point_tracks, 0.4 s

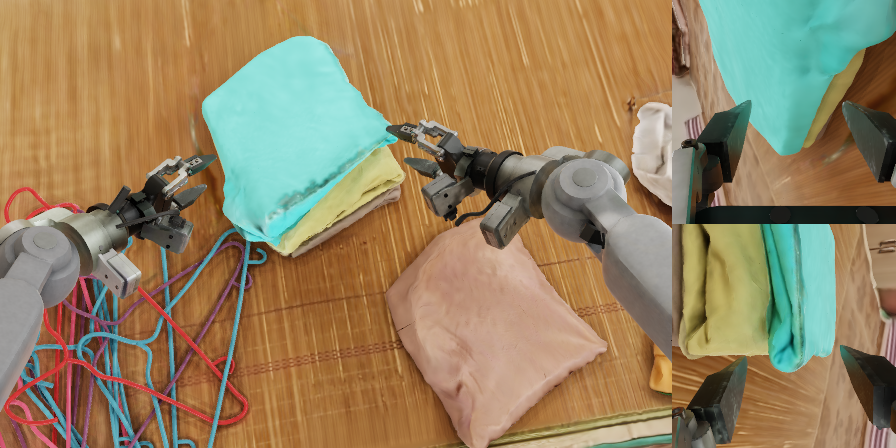R 92 -112 1126, -66 -29 69, -43 -60 -67, 65. L -190 -73 1152, 58 -43 70, -34 65 68, 62. Camera 1158, 0 -35 -94
0: (466.3, 165.7, 1.043)
1: (411.8, 165.0, 1.154)
2: (389.3, 125.2, 1.097)
10: (144.4, 207.7, 1.069)
11: (199.6, 192.7, 1.180)
12: (212.1, 153.7, 1.125)

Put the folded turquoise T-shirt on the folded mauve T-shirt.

0: (460.0, 162.2, 1.046)
1: (406.6, 162.3, 1.158)
2: (383.4, 121.8, 1.100)
10: (144.3, 199.3, 1.079)
11: (198.7, 185.3, 1.190)
12: (211.3, 146.0, 1.135)
